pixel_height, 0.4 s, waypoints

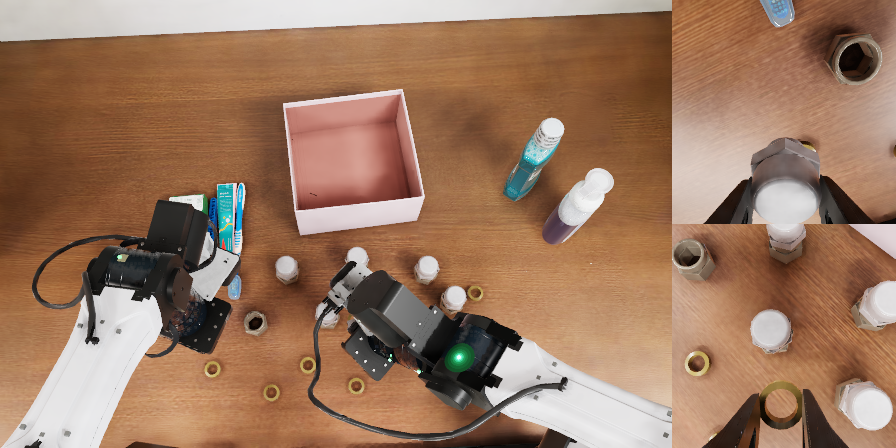R 15 792 179, -40 85 35, 66 1 75, 19. L -199 797 174, 0 100 3, 93 1 -38, 31. Camera 894, -2 93 37, 100 2 0

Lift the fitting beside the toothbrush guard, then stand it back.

R308317098500492499488 L153327101502479501488
